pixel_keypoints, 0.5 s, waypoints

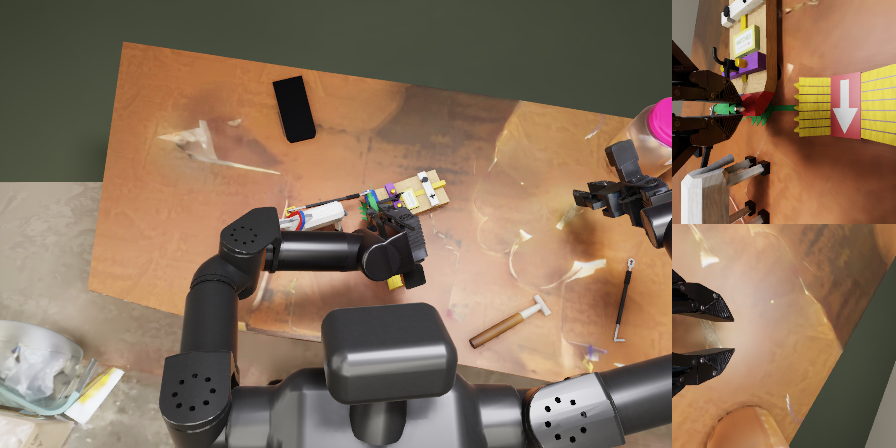R 585 -76 1298, -12 -15 98, 91 -40 5, 33. L 99 -30 1326, -20 -25 95, -94 31 -12, 14. Camera 1315, 1 -32 -95

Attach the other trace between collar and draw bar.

R819528503779522506805527502 L555500500537484501544479499
